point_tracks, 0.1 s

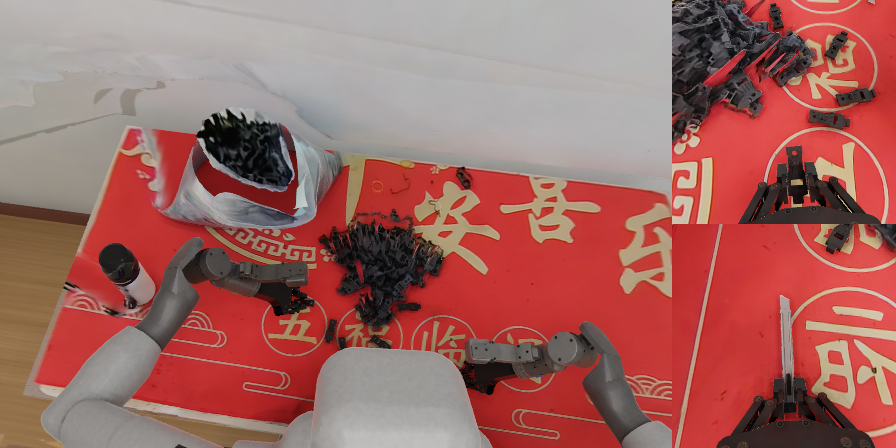R 266 322 1216, -65 35 68, 1 -88 47, 10. L -74 167 1243, 67 35 66, -1 89 -45, 17. Camera 1239, 0 -46 -89
0: (510.3, 365.9, 1.135)
1: (462.6, 383.6, 1.209)
2: (461.2, 369.3, 1.223)
10: (259.9, 286.2, 1.164)
11: (301.5, 309.7, 1.235)
12: (302.2, 293.3, 1.251)

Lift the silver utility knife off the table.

0: (511.8, 364.8, 1.126)
1: (463.8, 380.5, 1.203)
2: (462.9, 370.9, 1.213)
10: (252.8, 305.0, 1.168)
11: (294.6, 324.8, 1.241)
12: (295.3, 315.9, 1.250)
